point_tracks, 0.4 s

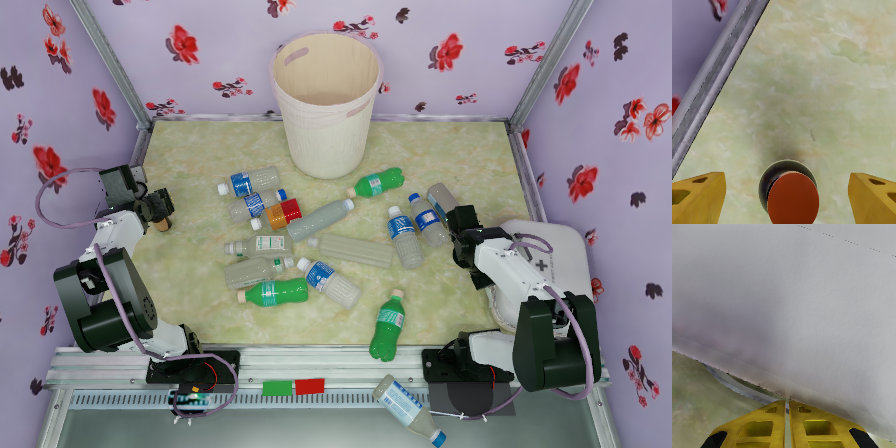R 368 110 951, 57 26 78, 24 85 -47, 0. L -462 -48 989, -25 -17 95, 93 -31 19, 61. Camera 946, 1 -49 -87
0: (476.3, 260.7, 0.858)
1: (489.7, 266.7, 0.956)
2: (493.2, 274.3, 0.946)
10: (137.9, 211.3, 0.874)
11: (165.3, 199.7, 0.996)
12: (131.8, 209.6, 0.981)

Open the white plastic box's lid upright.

0: (489.5, 264.4, 0.865)
1: (500.0, 271.3, 0.964)
2: (503.7, 278.8, 0.955)
10: (140.9, 214.8, 0.887)
11: (168.3, 204.4, 1.010)
12: (135.7, 214.3, 0.996)
